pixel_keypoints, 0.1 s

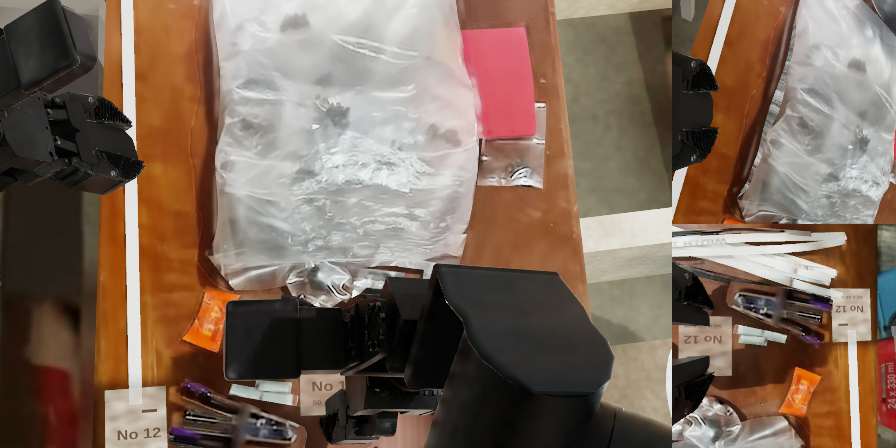R -2 125 896, -30 26 92, -3 -96 27, 28. L -176 -62 922, 50 7 87, 33 91 -26, 0. Camera 917, 0 -27 -96

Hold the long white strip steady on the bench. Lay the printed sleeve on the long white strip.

R548690491499807487496645498 L178358500290404500283372500
